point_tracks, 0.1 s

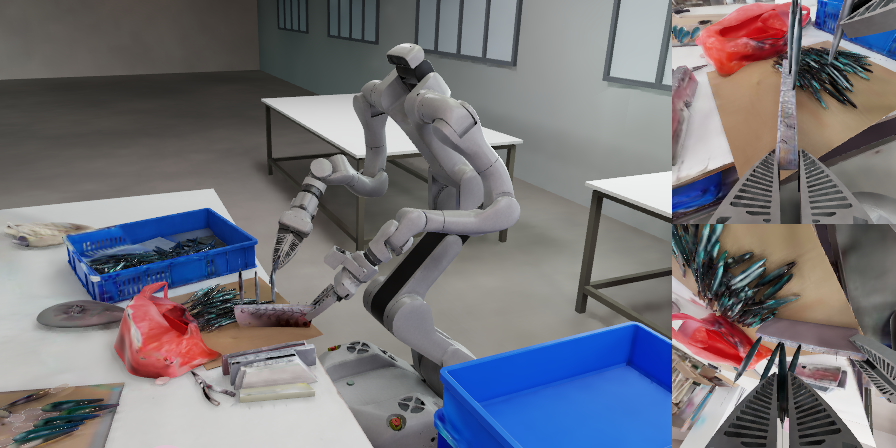R -172 117 1799, -36 82 -44, 92 39 -3, 10. L -75 258 1779, -71 67 23, -1 -34 94, 25. Base. Camera 895, 0 -94 -34
0: (293.4, 229.9, 1.852)
1: (272.7, 261.7, 1.800)
2: (282.1, 265.7, 1.799)
10: (339.4, 286.4, 1.752)
11: (310.2, 309.3, 1.801)
12: (309.8, 316.7, 1.758)
base: (0.000, 0.000, 0.000)

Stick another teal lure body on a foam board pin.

0: (298.4, 231.0, 1.834)
1: (279.7, 264.6, 1.785)
2: (286.0, 266.5, 1.780)
10: (339.4, 286.4, 1.752)
11: (310.2, 309.8, 1.798)
12: (309.9, 316.3, 1.761)
